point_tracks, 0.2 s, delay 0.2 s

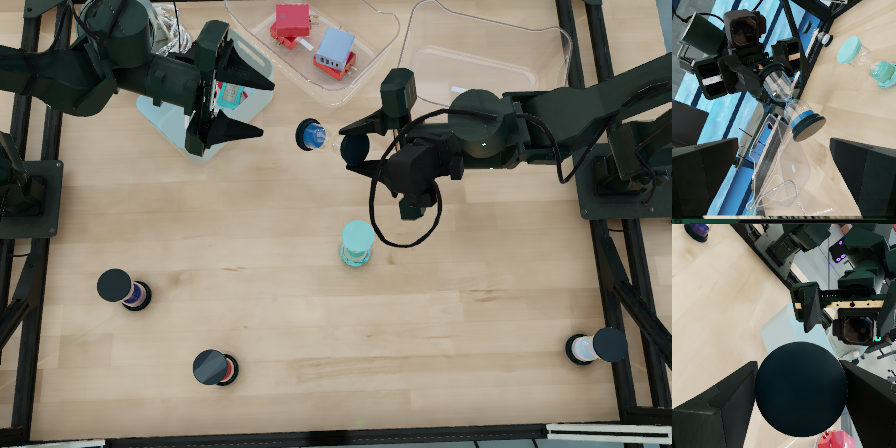R 21 -98 770, -92 -2 38, -19 -83 -52, 46. L -102 -153 793, 95 28 11, -26 63 73, 76. Camera 909, 1 -27 -96
0: (444.1, 145.7, 0.725)
1: (356.6, 170.5, 0.787)
2: (347.4, 125.0, 0.753)
10: (171.1, 82.1, 0.780)
11: (253.7, 135.9, 0.828)
12: (266.0, 80.5, 0.758)

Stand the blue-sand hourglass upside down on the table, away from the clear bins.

0: (448.9, 145.0, 0.723)
1: (355.2, 153.9, 0.765)
2: (352.7, 140.4, 0.753)
10: (172.4, 94.3, 0.779)
11: (258.1, 143.9, 0.821)
12: (267.4, 82.7, 0.758)
